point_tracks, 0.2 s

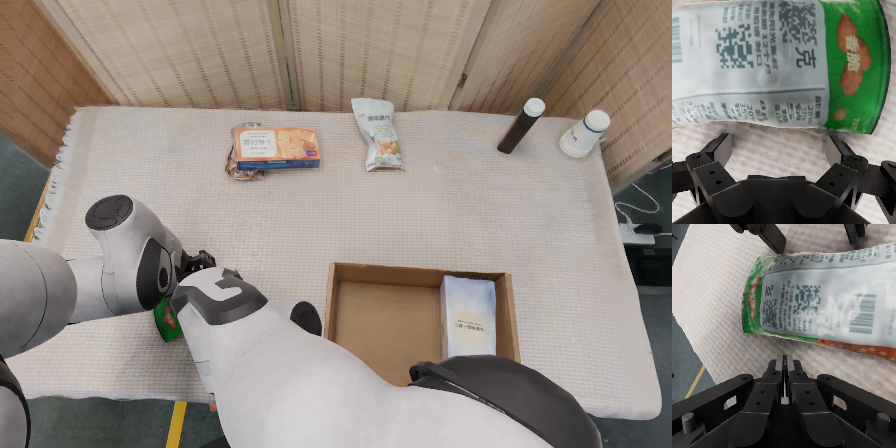R -259 231 790, -66 26 70, 66 -24 71, 1. L -330 126 864, 2 44 90, -94 30 -13, 85. Camera 858, 1 -38 -93
0: (238.3, 332.8, 0.706)
1: (205.5, 338.3, 0.783)
2: (214.7, 333.8, 0.798)
10: (167.1, 261.1, 0.756)
11: (165.8, 287.6, 0.857)
12: (212.1, 272.6, 0.871)

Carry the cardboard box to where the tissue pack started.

0: (236.4, 332.7, 0.715)
1: (204.8, 337.1, 0.793)
2: (213.5, 332.8, 0.807)
10: (167.4, 259.7, 0.758)
11: (165.8, 286.1, 0.858)
12: (212.2, 271.6, 0.872)
